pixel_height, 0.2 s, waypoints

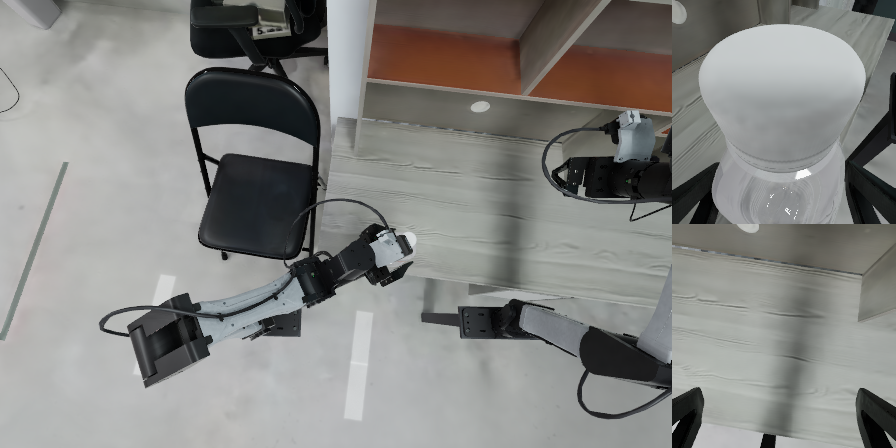R 468 565 250, -1 88 48, 100 0 2, 98. L 144 725 139, 81 44 38, 42 0 -91, 81. Camera 879, 0 97 26, 100 0 0

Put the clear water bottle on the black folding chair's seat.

L400247156500500499489
